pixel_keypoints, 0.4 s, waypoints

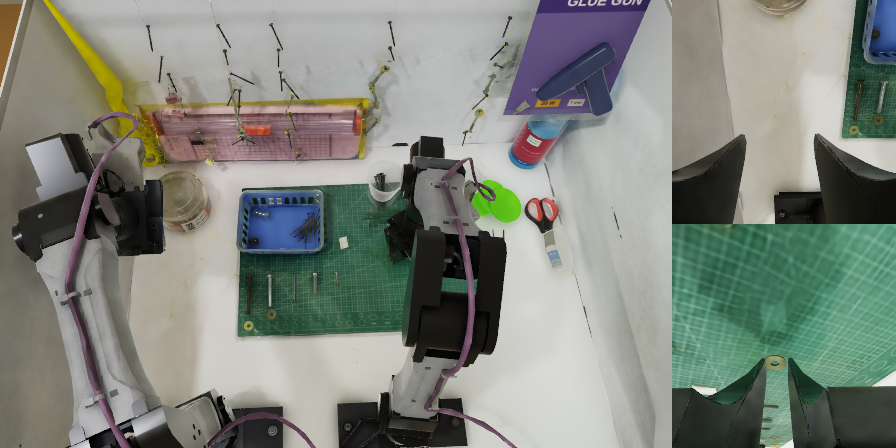R 114 56 945, 3 44 90, 46 79 -40, 16. L -288 23 763, -2 -6 100, 100 -4 2, 51. Camera 920, 1 -40 -92

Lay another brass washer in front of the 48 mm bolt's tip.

R490557448486581454500594462 L275536500335521500284524500
